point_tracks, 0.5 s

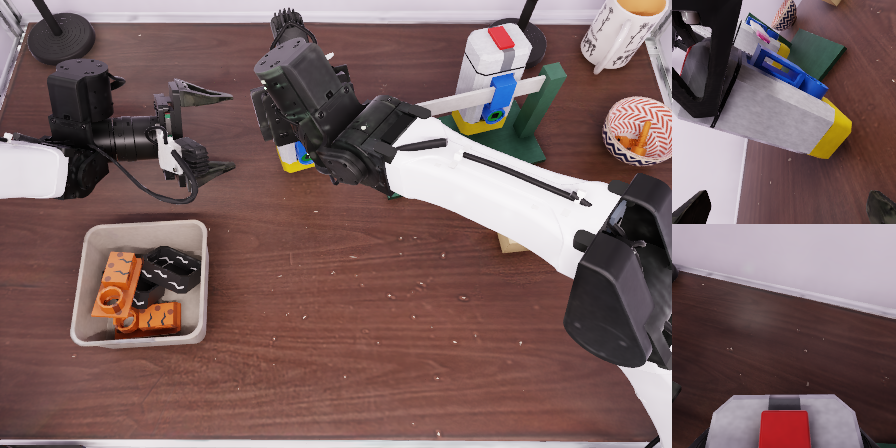R -53 -175 698, -26 -49 83, 95 -30 12, 74. L -154 -127 743, 93 -12 35, -6 88 46, 93. Camera 723, 0 -43 -90
0: (317.1, 120.0, 0.598)
1: (261.1, 99.5, 0.692)
2: (330.0, 80.4, 0.704)
10: (134.0, 139.0, 0.701)
11: (227.0, 170.8, 0.770)
12: (223.7, 92.5, 0.717)

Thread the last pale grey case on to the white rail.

0: (317.7, 114.0, 0.590)
1: (278.1, 84.5, 0.684)
2: (317.8, 74.7, 0.690)
10: (134.0, 139.0, 0.701)
11: (227.0, 171.0, 0.770)
12: (223.7, 92.3, 0.717)
